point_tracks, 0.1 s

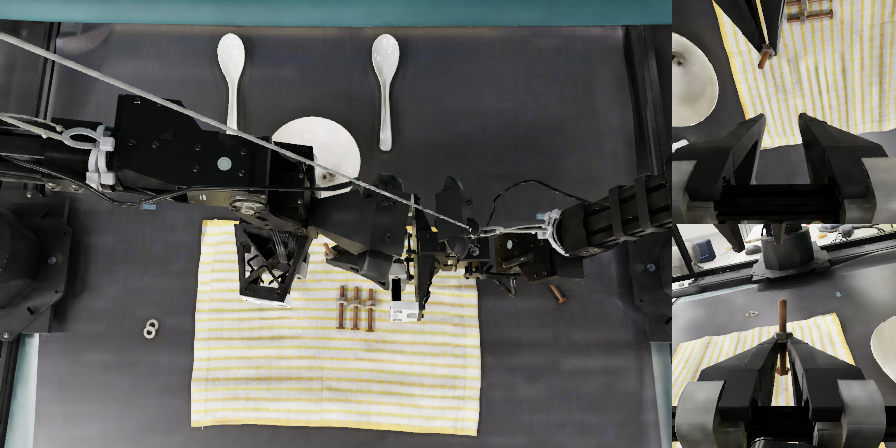R 4 40 720, -100 1 6, 2 -89 45, 4. L -48 24 649, 8 28 96, -17 95 -27, 24. Camera 797, -1 -27 -96
0: (439.1, 255.8, 0.713)
1: (339.2, 265.9, 0.715)
2: (339.5, 247.5, 0.726)
10: (272.9, 213.0, 0.534)
11: (288.7, 265.6, 0.643)
12: (296.2, 227.0, 0.655)

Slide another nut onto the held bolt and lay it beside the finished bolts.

0: (449.6, 257.4, 0.694)
1: (348.2, 269.9, 0.709)
2: (348.8, 255.5, 0.720)
10: (248.3, 224.5, 0.536)
11: (264.7, 274.8, 0.646)
12: (277.6, 236.4, 0.657)
